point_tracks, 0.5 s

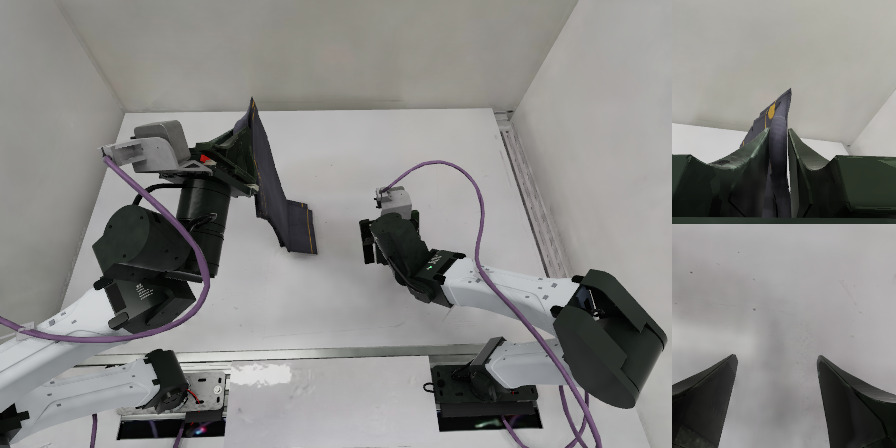R 106 30 861, -14 -44 89, 98 -18 7, 66. L -134 -122 526, 10 -97 23, 93 1 -37, 12. Camera 856, 1 -50 -87
0: (399.8, 267.0, 0.755)
1: (365.2, 241.3, 0.858)
2: (403.1, 234.1, 0.864)
10: (221.5, 219.5, 0.498)
11: (246.3, 132.7, 0.520)
12: (226.8, 134.6, 0.532)

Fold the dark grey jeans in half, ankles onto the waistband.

0: (365.1, 267.8, 0.761)
1: (334.7, 236.7, 0.858)
2: (373.1, 231.3, 0.865)
10: (220.4, 219.2, 0.496)
11: (241.8, 132.3, 0.520)
12: (229.5, 133.5, 0.527)
